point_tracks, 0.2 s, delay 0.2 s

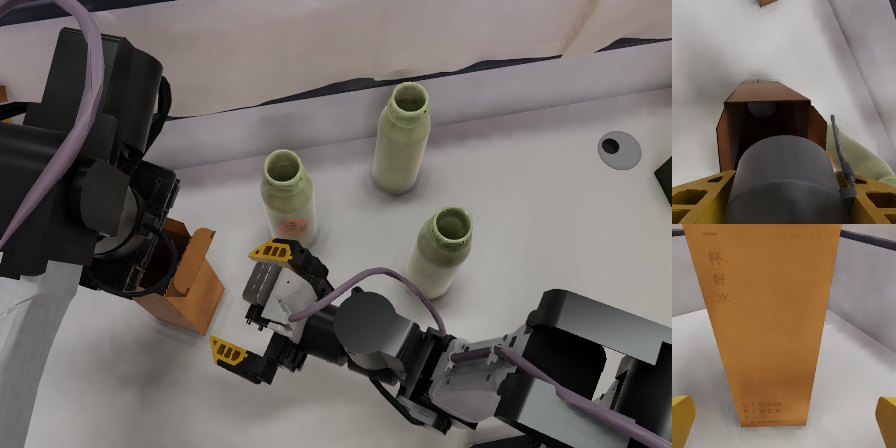R -105 83 713, -90 -27 34, 38 -88 29, 93. L -179 7 566, -14 11 98, 32 -93 15, 46. Camera 802, 0 -34 -94
0: (339.4, 336.1, 0.673)
1: (218.1, 348.2, 0.697)
2: (261.6, 253.5, 0.730)
10: (100.3, 215.2, 0.448)
11: (143.6, 197.2, 0.571)
12: (115.2, 268.5, 0.561)

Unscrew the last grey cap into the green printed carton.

0: (339.4, 338.6, 0.673)
1: (217.9, 356.9, 0.694)
2: (258.0, 260.1, 0.731)
10: (100.4, 215.1, 0.447)
11: (134.0, 221.5, 0.567)
12: (125.4, 243.2, 0.564)
